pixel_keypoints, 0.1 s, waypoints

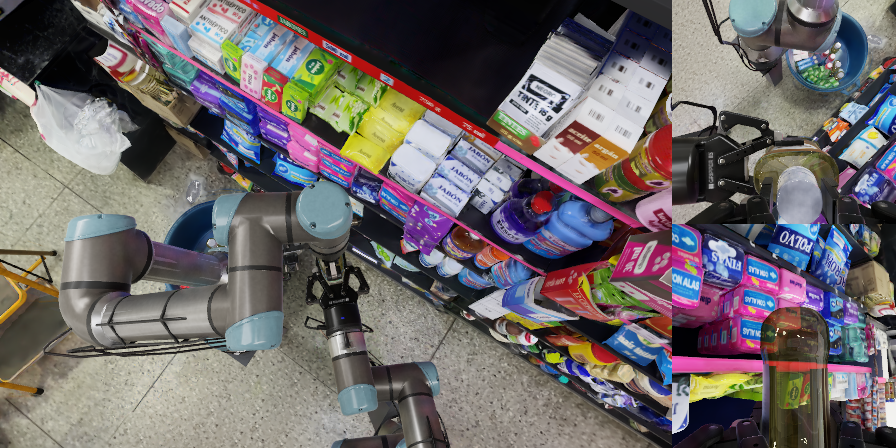R -12 76 994, -19 -89 41, -98 18 -5, 52. L -14 56 899, 0 25 97, -19 -95 24, 43. Camera 2189, 0 -24 -97

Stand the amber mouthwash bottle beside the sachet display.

R505629500502549499488553501 L491517478488507484496568478
